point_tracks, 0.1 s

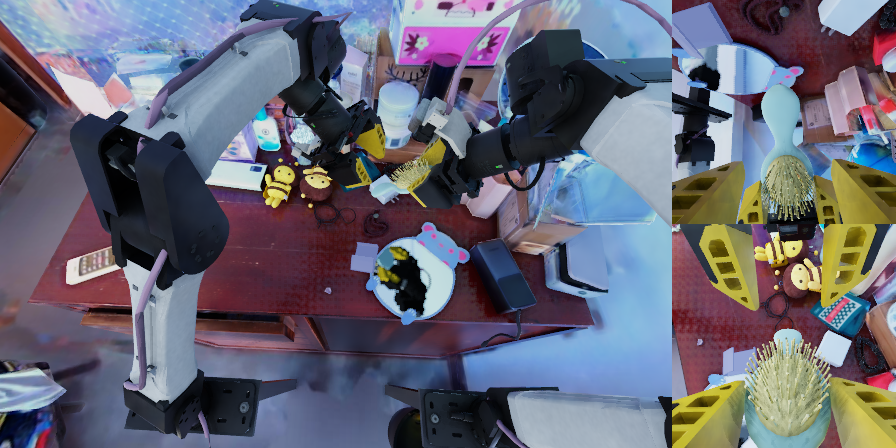R 132 -76 446, -60 13 79, 39 -81 44, 54. L 60 -98 479, 67 56 49, 42 -83 37, 56. Camera 556, -2 -47 -88
0: (501.3, 150.0, 0.352)
1: (413.8, 193.5, 0.430)
2: (426.1, 159.3, 0.463)
10: (322.0, 112.5, 0.420)
11: (379.5, 149.4, 0.493)
12: (362.7, 183.5, 0.465)

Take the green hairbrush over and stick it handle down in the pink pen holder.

0: (530.9, 134.1, 0.326)
1: (438.1, 182.0, 0.417)
2: (450.5, 151.2, 0.441)
10: (309.8, 111.5, 0.396)
11: (367.8, 151.9, 0.477)
12: (345.1, 187.6, 0.456)
